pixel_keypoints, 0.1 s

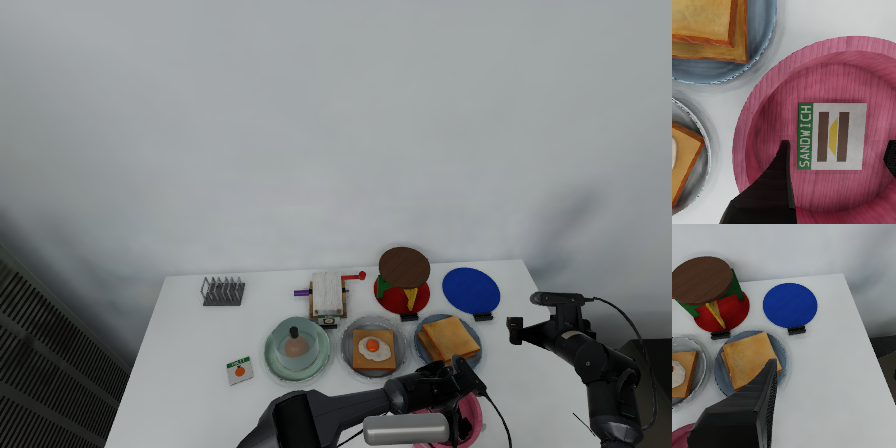R 422 209 755, 7 -2 100, 100 2 -7, 98. L 236 411 792, 25 60 76, 44 63 -64, 78. Camera 959, -2 -70 -71

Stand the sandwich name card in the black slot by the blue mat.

R731677500668646500729649499 L603759512621813508592745513
